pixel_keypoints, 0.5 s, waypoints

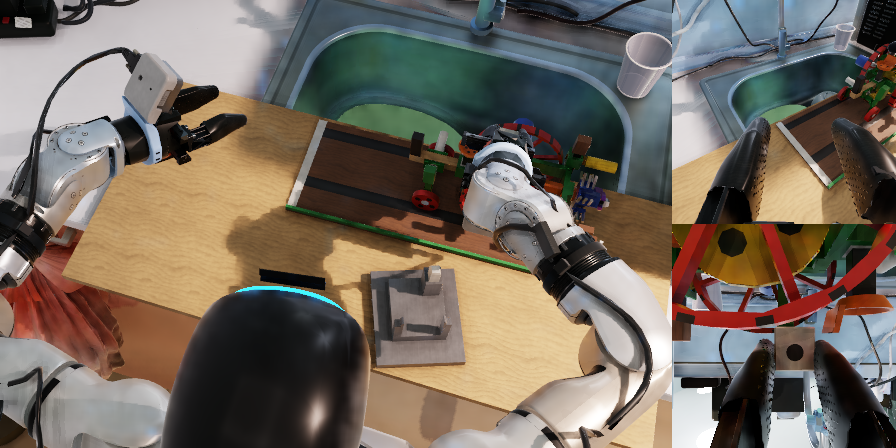R 201 -103 864, 26 -46 85, -96 -25 15, 24. L -128 -131 827, 76 -39 52, 62 66 -42, 42. Camera 860, 0 -47 -88

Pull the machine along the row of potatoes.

R660433504675374506659369501 L290378500403353499370300501
